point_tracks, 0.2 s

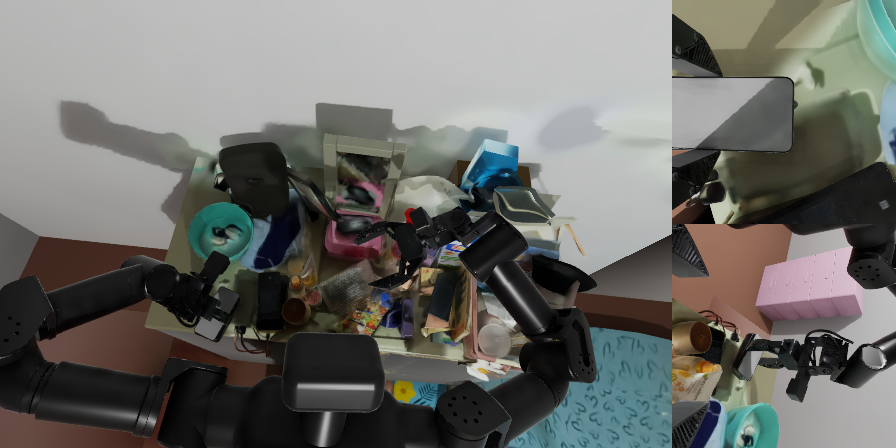R 49 99 883, -88 40 26, -27 -86 42, 102. L -344 261 1079, -2 42 91, 91 38 -16, 68. Camera 1129, 2 -43 -90
0: (404.4, 246.7, 0.852)
1: (365.0, 291.0, 0.857)
2: (349.5, 243.3, 0.909)
10: (203.0, 305.8, 0.970)
11: (229.0, 321.8, 1.072)
12: (202.7, 308.8, 1.086)

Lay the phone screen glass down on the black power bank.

0: (404.4, 246.6, 0.852)
1: (365.0, 291.1, 0.857)
2: (349.5, 243.2, 0.909)
10: (203.2, 305.9, 0.972)
11: (226.7, 320.8, 1.075)
12: (205.2, 310.2, 1.087)
